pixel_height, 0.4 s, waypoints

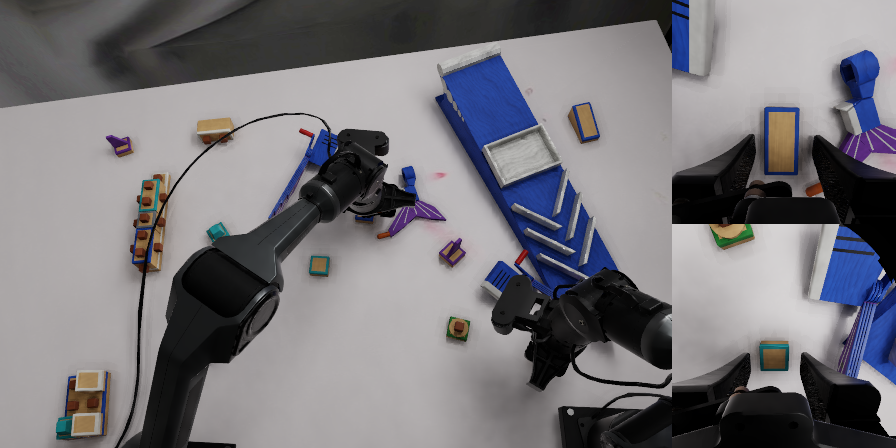R 226 802 162, -1 100 0, 55 0 84, 48. L -29 821 411, 4 97 25, 99 0 -16, 54. Camera 843, -9 91 41, 99 10 0

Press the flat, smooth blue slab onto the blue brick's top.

R546344041500500500500 L367204018500499500499
